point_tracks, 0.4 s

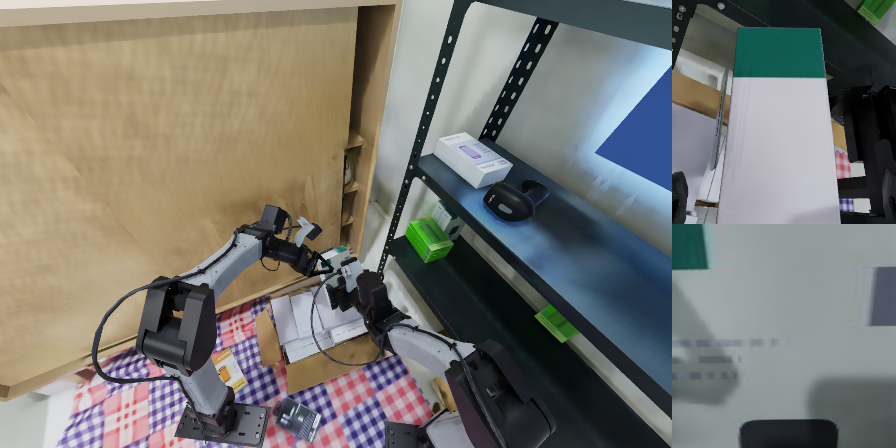R 13 165 779, -47 -28 84, 86 -35 36, 88. L -41 113 753, 82 34 46, 44 14 -89, 97. Camera 1214, 3 -67 -74
0: (363.0, 300.9, 0.679)
1: (324.5, 287.8, 0.760)
2: (355.7, 272.0, 0.799)
10: (283.4, 251.2, 0.698)
11: (330.2, 269.5, 0.701)
12: (314.2, 258.1, 0.806)

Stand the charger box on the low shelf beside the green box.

0: (369.5, 304.5, 0.679)
1: (331.6, 290.4, 0.762)
2: (360.7, 275.7, 0.799)
10: (259.7, 246.3, 0.669)
11: (308.5, 266.0, 0.673)
12: (294.7, 253.7, 0.778)
